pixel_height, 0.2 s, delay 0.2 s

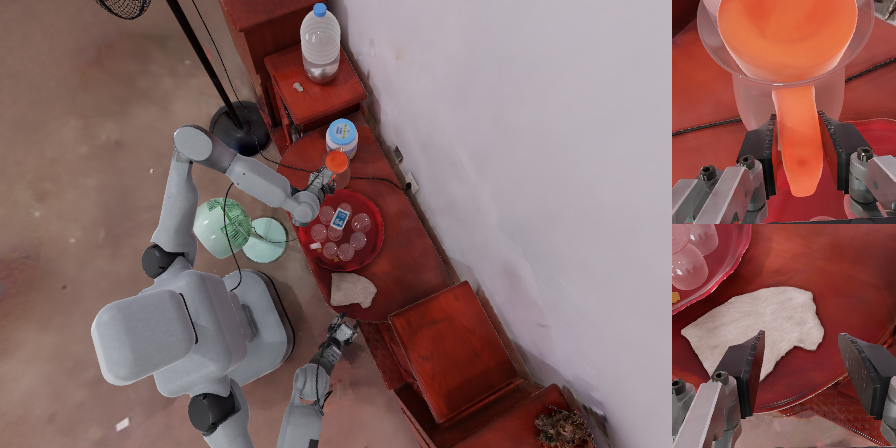R 61 1198 -59, 45 70 55, 78 0 -63, 49. L -21 1166 462, 25 76 60, 92 0 -38, 25. Camera 1366, 0 97 23, 100 0 0

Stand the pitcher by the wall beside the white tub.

R352316168500500500501 L355173197500522499475
